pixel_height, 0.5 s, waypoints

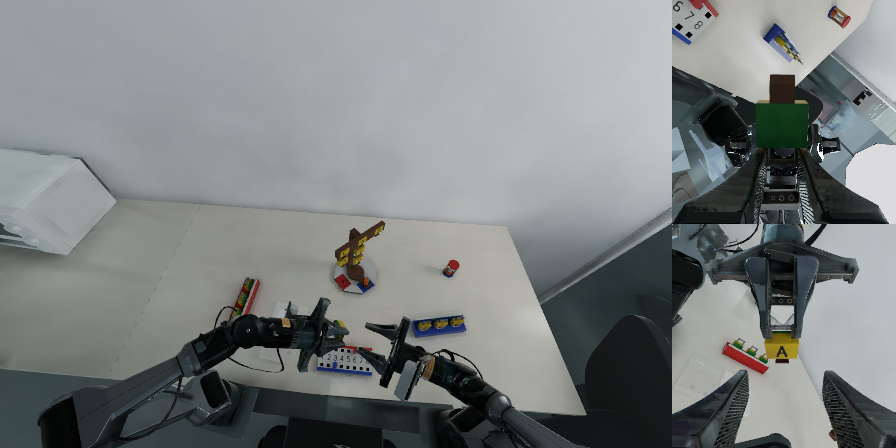R 87 659 186, -92 -1 39, 30 -65 70, 57. L 25 636 185, 86 50 10, 30 -66 69, 25. Camera 917, 2 78 63, 100 -2 0

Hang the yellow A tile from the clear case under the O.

R358337262504498499501 L340337281500500500490
